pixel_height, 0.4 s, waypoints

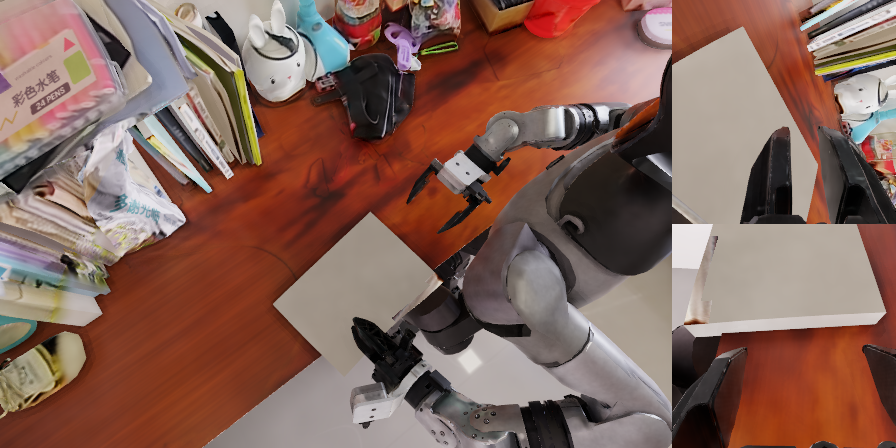R 150 639 227, -60 60 -54, -66 1 75, 67. L 30 602 39, -66 33 68, 11 -85 52, 15. Camera 701, 0 95 31, 100 0 0

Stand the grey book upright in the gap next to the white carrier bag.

R427213062500500500499 L373342092507493491540
